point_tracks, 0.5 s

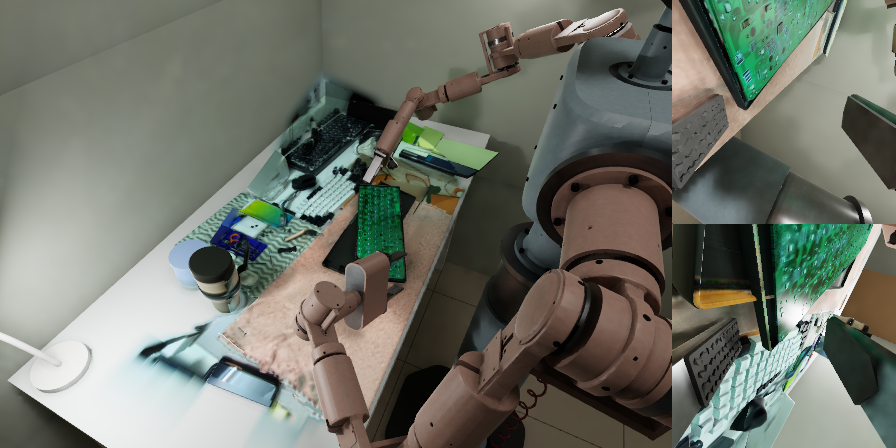R 96 -132 1269, -48 86 -15, -2 -19 -98, 60. L 150 115 993, 62 -21 75, 4 -95 -31, 82. Camera 822, 0 -72 -69
0: (385.4, 148.6, 1.288)
1: (366.6, 184.8, 1.309)
2: (368.0, 177.3, 1.230)
10: (370.6, 288.2, 0.903)
11: (400.4, 252.0, 0.978)
12: (396.6, 290.8, 1.009)

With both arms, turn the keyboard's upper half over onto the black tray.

0: (385.1, 148.0, 1.287)
1: (366.3, 184.2, 1.308)
2: (367.8, 176.7, 1.229)
10: (370.3, 288.9, 0.906)
11: (400.3, 252.7, 0.980)
12: (396.5, 291.3, 1.012)
